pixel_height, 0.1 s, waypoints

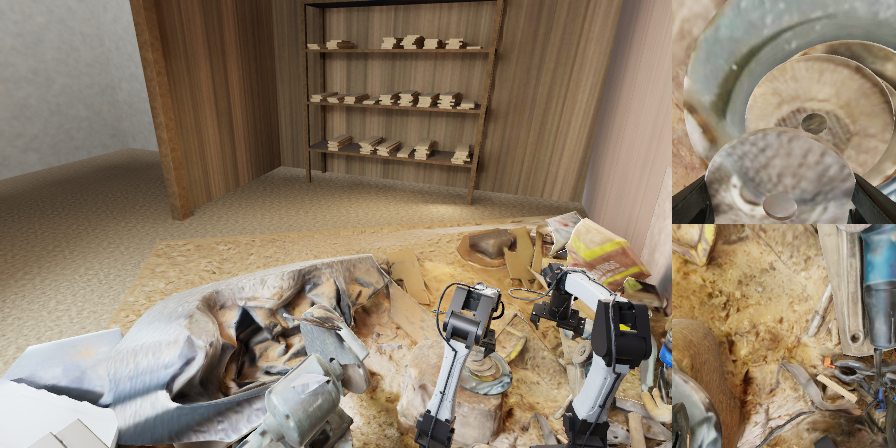R 701 810 954, 21 96 20, 81 -5 -58, 97. L 461 912 970, 1 100 10, 94 3 -34, 66. Camera 998, 0 41 91, 100 0 0

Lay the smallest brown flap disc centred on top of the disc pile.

R555333182496498502501 L481350095500500496493
